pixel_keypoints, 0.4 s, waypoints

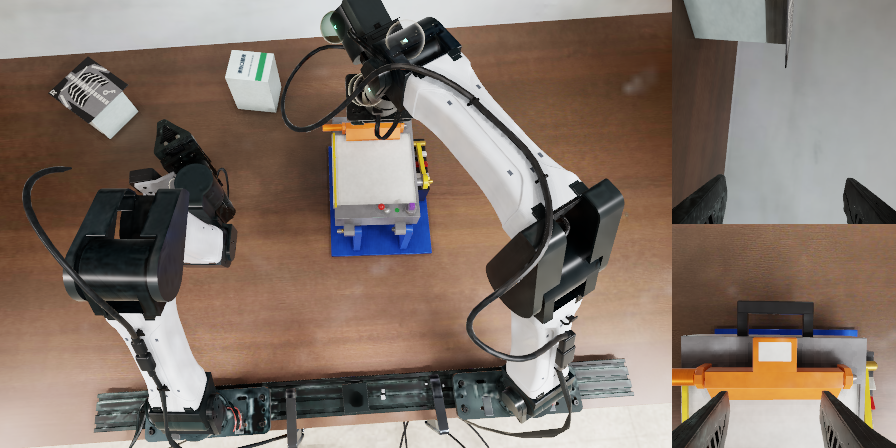R 65 -188 691, 1 -8 100, 100 -2 -1, 42. L -296 -161 767, -54 -78 33, -8 -33 -94, 55. Camera 791, -1 -31 -95

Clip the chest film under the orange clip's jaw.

R548302501519329500560327501 L339438524283364504304399511
